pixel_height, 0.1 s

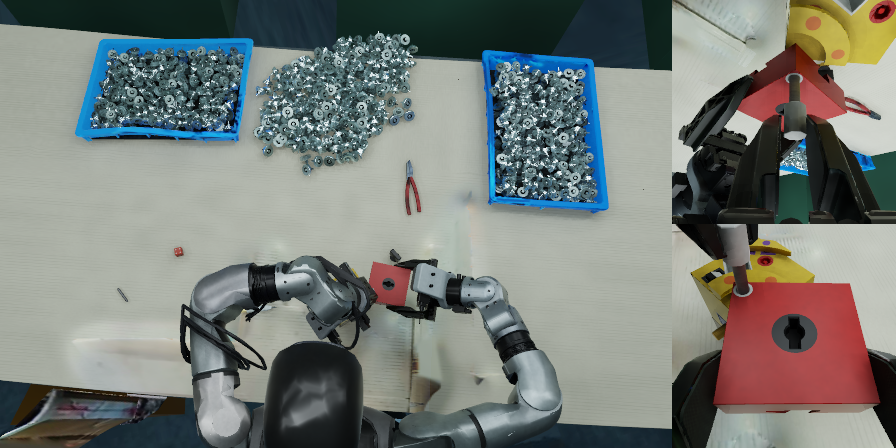R 120 1047 220, -85 50 18, 22 1 98, 72. L 68 999 200, 40 88 27, -57 1 82, 13. Camera 1158, 1 95 31, 100 -1 0

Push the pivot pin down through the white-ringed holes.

R396287111500500500459 L370294151500501501487
